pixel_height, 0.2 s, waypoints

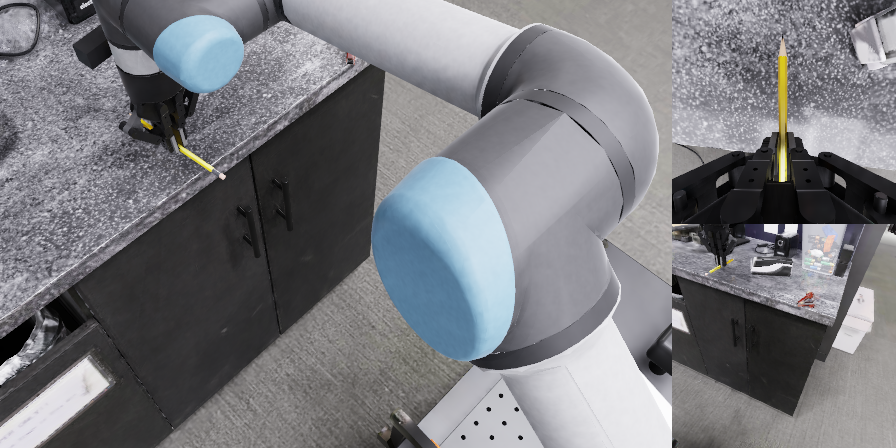R -219 744 599, 1 100 -1, 61 0 79, 7. Camera 798, 0 85 53, 100 0 0

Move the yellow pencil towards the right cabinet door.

R182107092501519500493
